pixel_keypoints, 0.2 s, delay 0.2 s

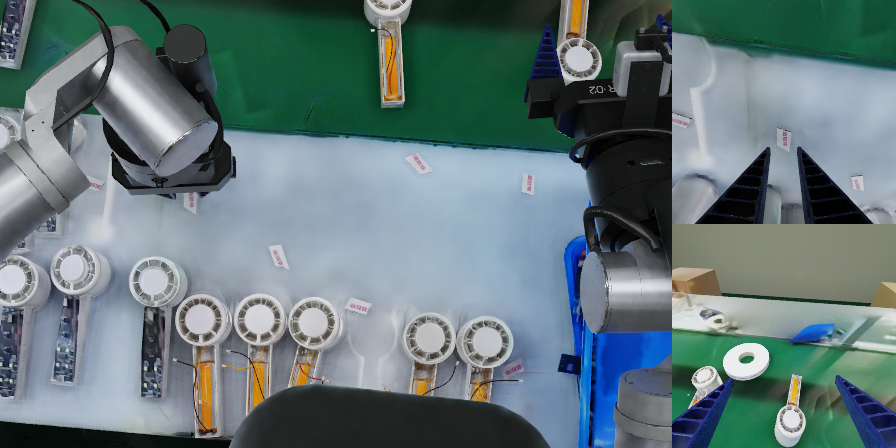R 255 -185 976, -6 -88 47, 100 -8 -2, 103. L -164 -36 1133, 0 20 98, 100 -5 1, 28. Camera 1129, 0 -22 -98

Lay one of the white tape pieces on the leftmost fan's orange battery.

L340419517379458515332462515
